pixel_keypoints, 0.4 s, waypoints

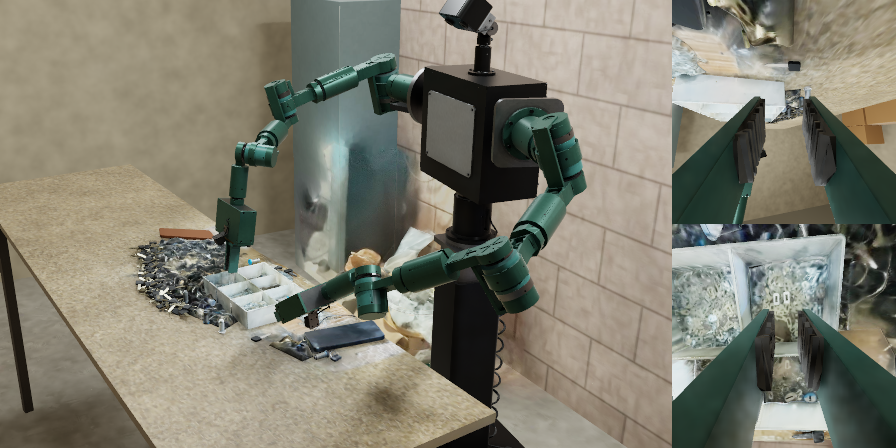R -270 109 1983, -12 97 22, -50 -25 83, 16. L -112 197 1700, -59 35 73, -71 23 -67, 26. Camera 862, 0 -94 -34

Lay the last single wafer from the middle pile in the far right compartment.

R427497490426569488426561495 L480611500
